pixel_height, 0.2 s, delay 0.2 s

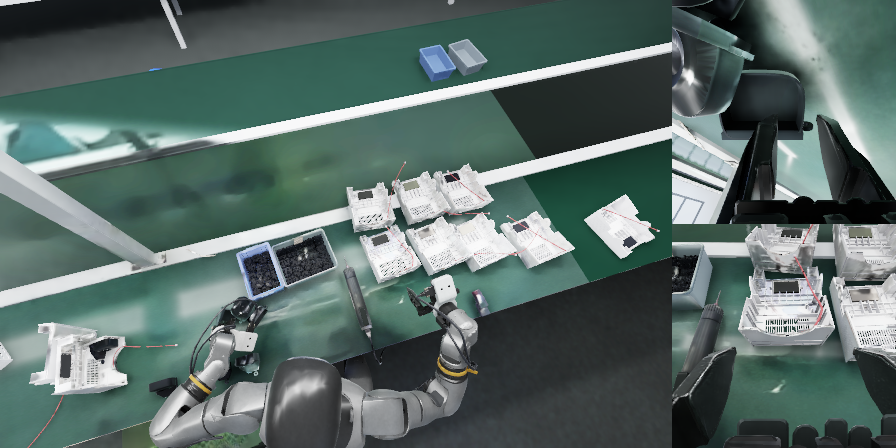R 257 858 216, -29 61 73, 94 4 34, 82. L -313 990 118, -31 89 34, -27 26 -93, 25. Camera 1031, 2 91 42, 100 -2 0

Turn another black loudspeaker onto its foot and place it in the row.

R423286173 L223328021498500500500
